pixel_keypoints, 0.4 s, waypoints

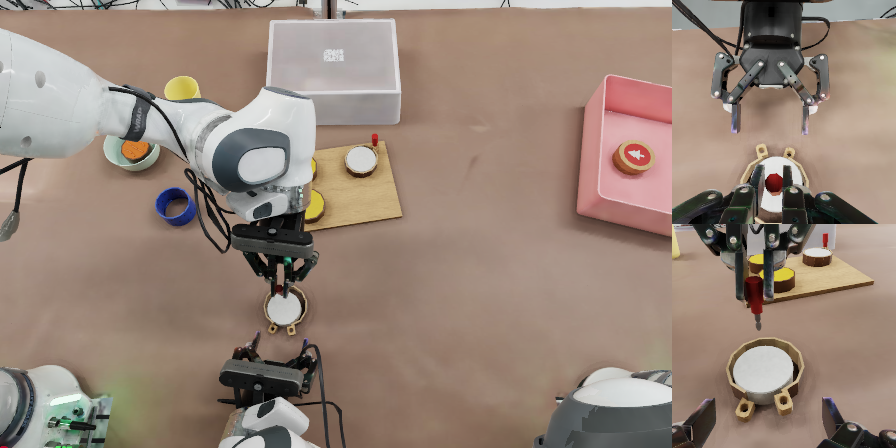R -100 217 804, 12 -53 84, 99 12 -7, 84. L -102 117 769, -8 88 47, -99 -12 4, 14. Camera 867, 0 -37 -93

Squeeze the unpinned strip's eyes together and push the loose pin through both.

R431751524418666521474677522 L447511503441597502451599503
